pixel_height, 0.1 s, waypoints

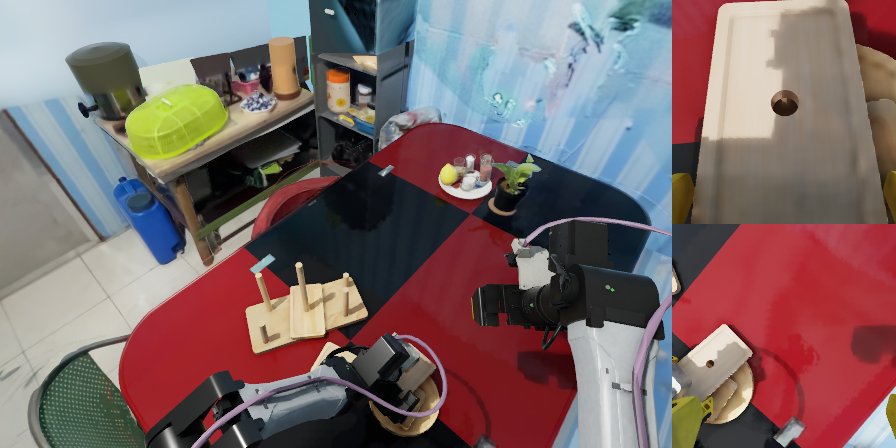R 287 552 315, -1 89 46, 100 2 -3, 94. L 93 801 285, 42 85 32, 66 -5 -75, 94. Camera 852, -2 72 69, 100 3 0

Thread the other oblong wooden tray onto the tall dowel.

R513310299 L390382050501500500497
